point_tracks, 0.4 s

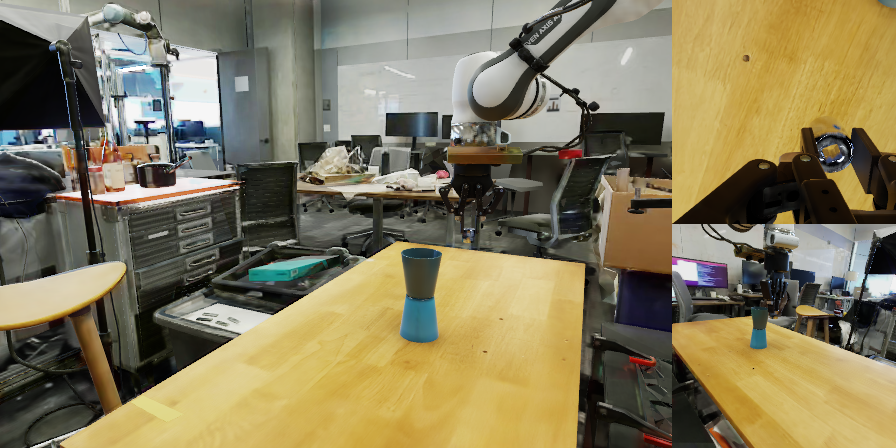R 284 7 931, 2 98 21, -98 -2 19, 27. Camera 406, -2 -98 -21
0: (472.0, 170.9, 0.906)
1: (480.8, 227.7, 0.926)
2: (458.1, 227.1, 0.935)

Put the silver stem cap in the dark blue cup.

0: (452.2, 163.2, 0.865)
1: (455.3, 222.5, 0.889)
2: (445.0, 222.3, 0.893)
